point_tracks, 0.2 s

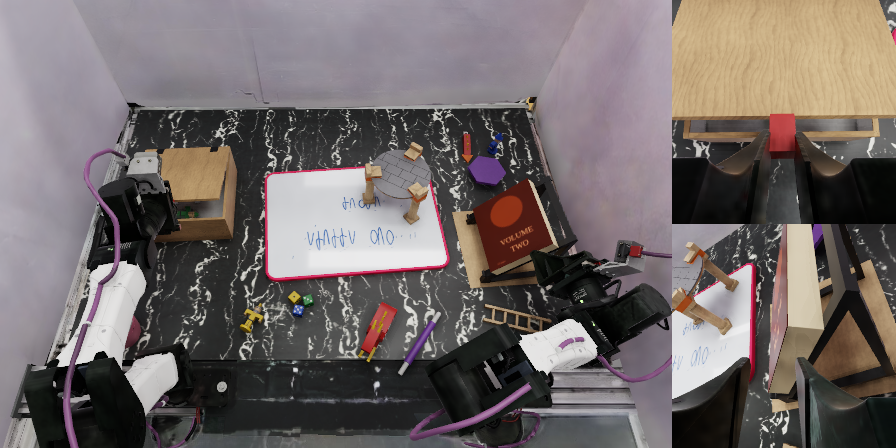R 405 63 868, -12 -76 63, 84 26 47, 35. L -342 -34 914, -5 -50 86, 100 -5 3, 18. Camera 930, 1 -51 -86
0: (572.7, 311.5, 0.792)
1: (535.8, 253.2, 0.855)
2: (553.6, 259.7, 0.881)
10: (150.0, 238.5, 0.810)
11: (177.8, 206.9, 0.914)
12: (158.9, 207.8, 0.913)

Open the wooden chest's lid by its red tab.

0: (572.8, 311.5, 0.792)
1: (535.8, 253.1, 0.855)
2: (553.8, 259.7, 0.881)
10: (141.3, 210.9, 0.773)
11: (169.2, 179.2, 0.875)
12: (151.4, 180.1, 0.874)
